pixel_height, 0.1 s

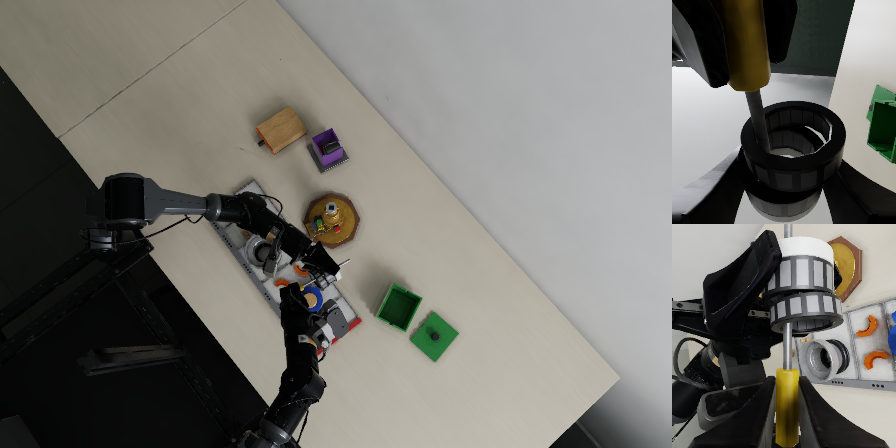R -79 1119 86, -12 63 77, 24 77 -59, 15. L -7 1141 131, 80 3 -60, -7 100 -5, 51. Camera 1387, 0 98 20, 100 0 0

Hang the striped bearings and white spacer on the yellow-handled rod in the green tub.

R296296261500499489485 L330277245508501495490
